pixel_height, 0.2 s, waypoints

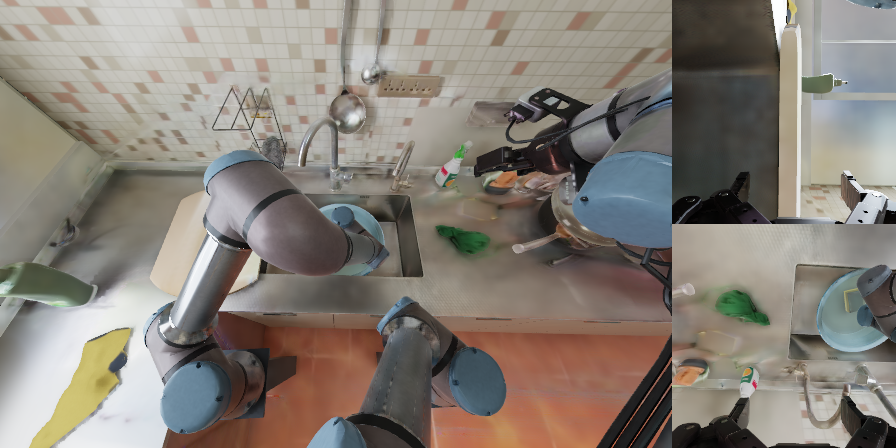R 335 351 325, -4 88 47, -100 -2 -3, 88. L -244 745 365, -100 2 0, -2 -100 0, 87. Camera 966, 0 87 49, 100 0 0

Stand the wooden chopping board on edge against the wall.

L259237218500500504501
